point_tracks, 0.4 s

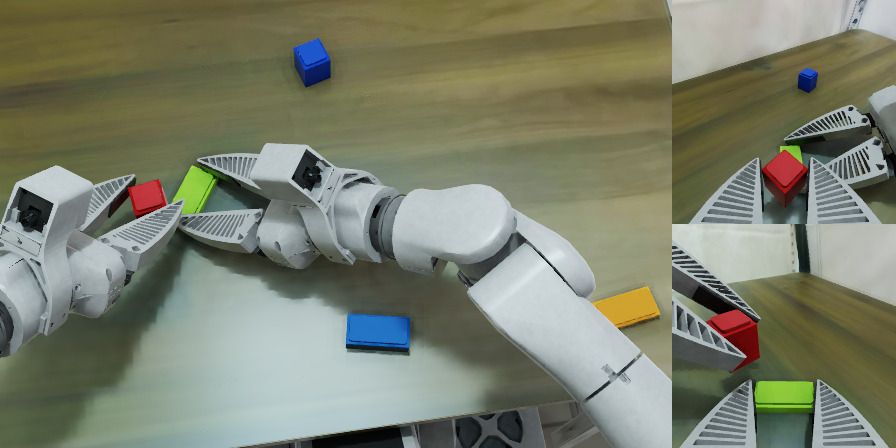R -145 -31 942, -80 -13 59, 39 -86 34, 60. L -182 -23 875, 34 -39 86, 89 42 -17, 47. Camera 882, 0 -37 -93
0: (284.8, 208.3, 0.871)
1: (180.3, 227.1, 0.928)
2: (214.2, 162.5, 0.955)
10: (76.9, 251.5, 0.773)
11: (178.8, 214.8, 0.870)
12: (120.4, 186.4, 0.881)

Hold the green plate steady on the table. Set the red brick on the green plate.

0: (284.7, 208.2, 0.871)
1: (181.1, 225.5, 0.929)
2: (213.4, 164.1, 0.955)
10: (114.2, 226.5, 0.795)
11: (204.3, 188.1, 0.893)
12: (147.9, 165.4, 0.902)
